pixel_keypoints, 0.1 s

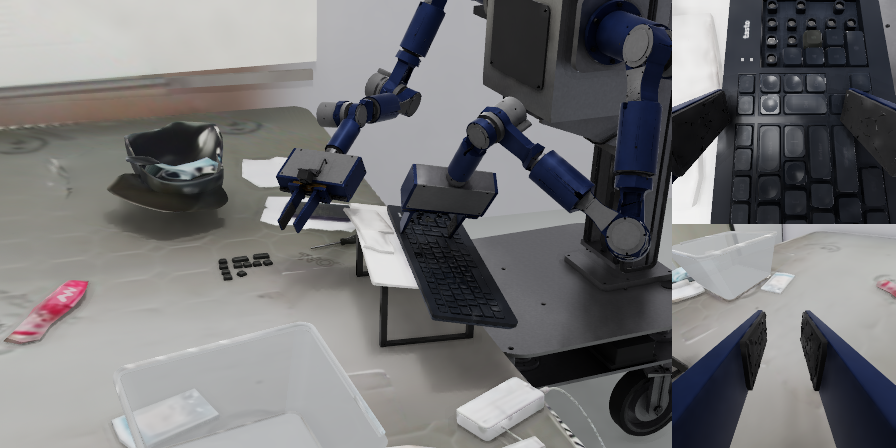R -85 -3 1801, -43 72 -54, -86 -15 48, 26. L 174 6 1815, -21 50 84, 98 10 19, 86. Camera 914, 0 -91 -41

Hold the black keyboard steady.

R519404476514479478492476472 L610455500618510500565503500
